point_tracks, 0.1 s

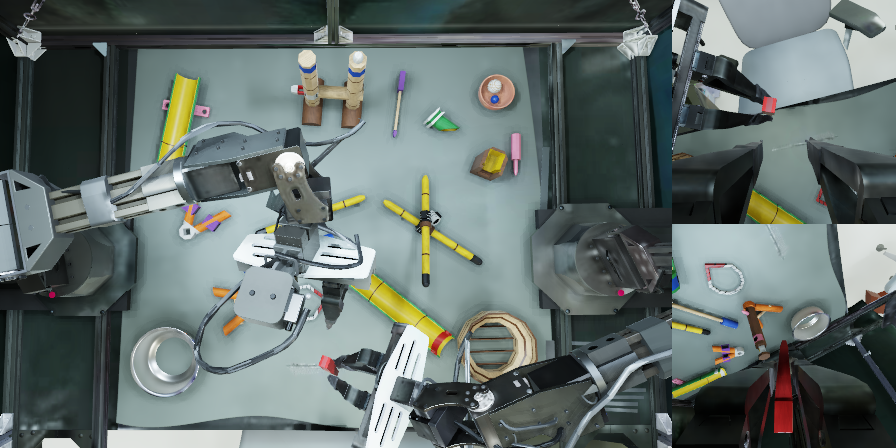R 2 195 589, -63 7 78, -39 84 -39, 10. L -25 115 542, 5 83 56, -96 -12 26, 29. Camera 854, 0 -7 -100
0: (405.3, 391.8, 0.496)
1: (341.7, 360.9, 0.595)
2: (333.0, 382.9, 0.583)
10: (307.2, 238.6, 0.474)
11: (296.6, 315.0, 0.548)
12: (335.0, 322.0, 0.535)

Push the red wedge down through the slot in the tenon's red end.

0: (406.3, 392.2, 0.494)
1: (340.4, 365.0, 0.591)
2: (334.6, 379.6, 0.583)
10: (310.3, 247.4, 0.465)
11: (300.0, 324.0, 0.538)
12: (336.4, 335.1, 0.521)
